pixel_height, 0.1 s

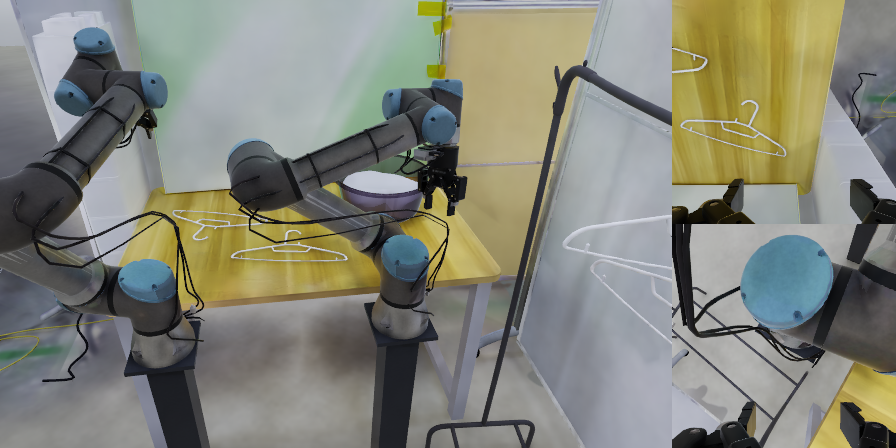R 267 583 1059, 1 98 -21, -60 18 78, 70. L -555 444 1220, -9 88 47, -98 -1 -18, 88. Camera 871, 0 51 86, 100 0 0

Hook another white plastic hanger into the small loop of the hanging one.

R417212257503521498500
